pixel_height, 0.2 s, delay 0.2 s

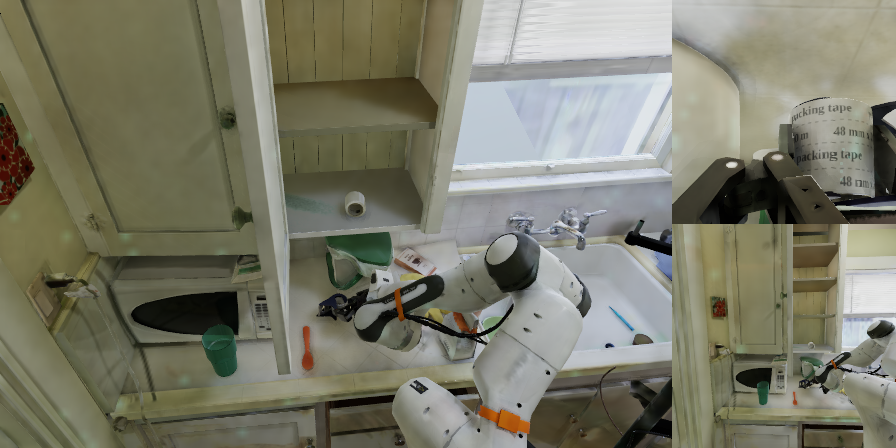R 20 1010 879, -58 66 47, -63 0 -78, 48. Camera 1077, 0 61 79, 100 0 0

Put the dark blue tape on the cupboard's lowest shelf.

R343307071498500499459
